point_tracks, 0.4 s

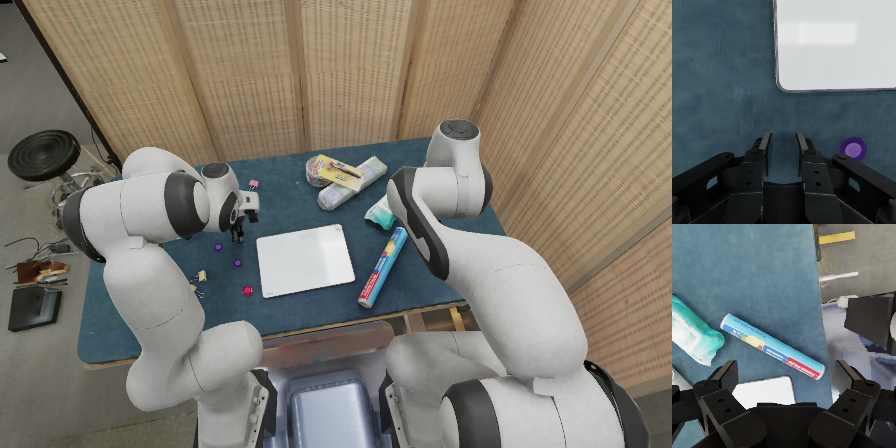R 225 0 974, 2 52 85, 2 85 -52, 85. L -315 38 1280, -1 55 84, 17 83 -54, 21. Camera 1140, 1 -55 -84
0: (435.8, 196.2, 0.872)
1: (423.3, 206.7, 1.002)
2: (429.1, 242.5, 0.947)
10: (232.4, 215.1, 1.179)
11: (240.3, 241.0, 1.269)
12: (239.8, 230.4, 1.291)

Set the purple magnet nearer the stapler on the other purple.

10: (204.9, 214.8, 1.148)
11: (215.2, 244.8, 1.231)
12: (215.1, 227.8, 1.266)
